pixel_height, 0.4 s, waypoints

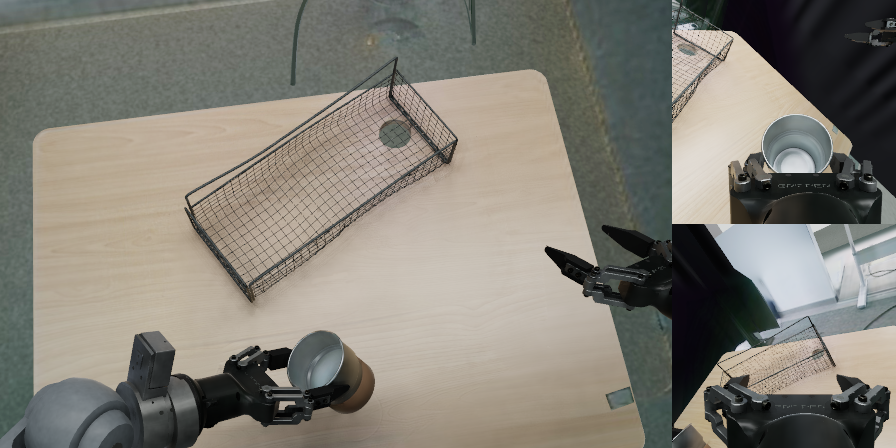R 264 853 324, -62 43 65, 77 47 42, 102. L -13 961 197, 80 51 31, 58 -52 -63, 73. Camera 1117, 0 93 37, 100 0 0

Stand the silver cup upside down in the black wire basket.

R517272248486494543500 L328336192477482459488
